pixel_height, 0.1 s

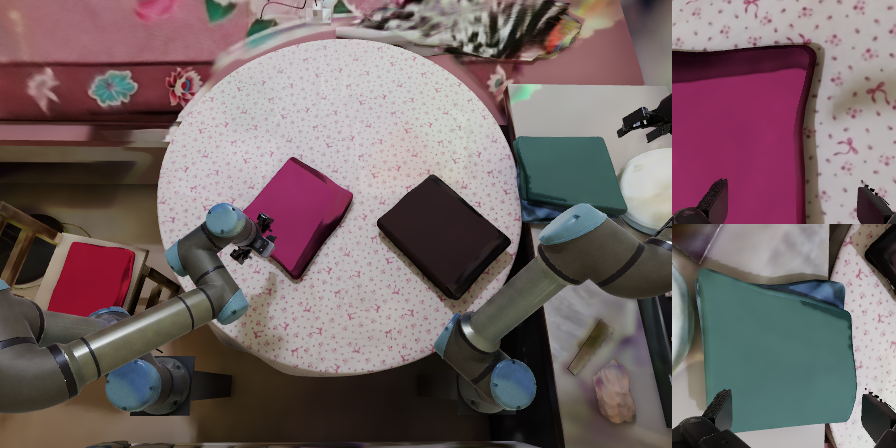R 809 1004 619, -18 98 0, -98 -18 0, 88. L -191 1212 383, 11 98 14, -56 17 -81, 88. Camera 1355, 2 94 34, 100 -2 0

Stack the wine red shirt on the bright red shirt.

R633137351500500500500 L270250091501500500500
